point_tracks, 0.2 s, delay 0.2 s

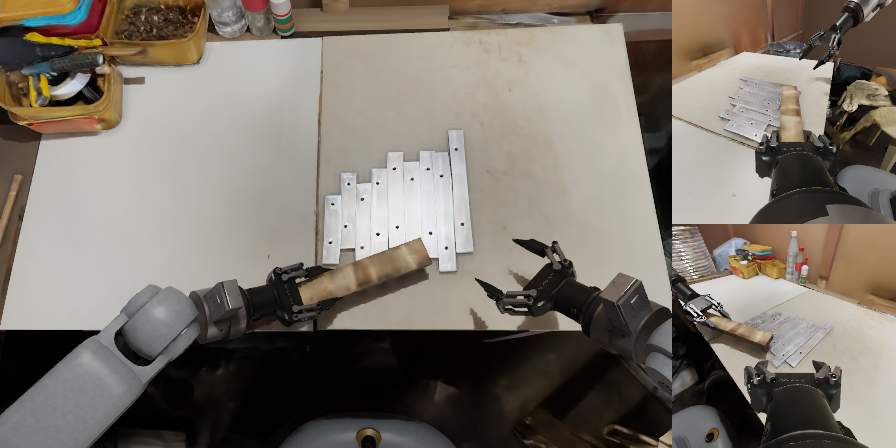R 253 57 765, -48 -32 82, 72 -68 15, 87. L -1 102 819, 80 -12 59, 34 90 -28, 46. Camera 862, -6 -28 -96
0: (561.0, 293.2, 0.667)
1: (473.1, 283.8, 0.757)
2: (518.0, 236.9, 0.773)
10: (273.6, 299.1, 0.748)
11: (342.4, 302.5, 0.809)
12: (328.9, 266.1, 0.828)

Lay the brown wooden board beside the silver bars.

0: (547.3, 318.9, 0.665)
1: (461.7, 298.9, 0.756)
2: (513.1, 256.4, 0.770)
10: (307.6, 293.4, 0.752)
11: (370.5, 295.3, 0.814)
12: (368.2, 283.2, 0.820)
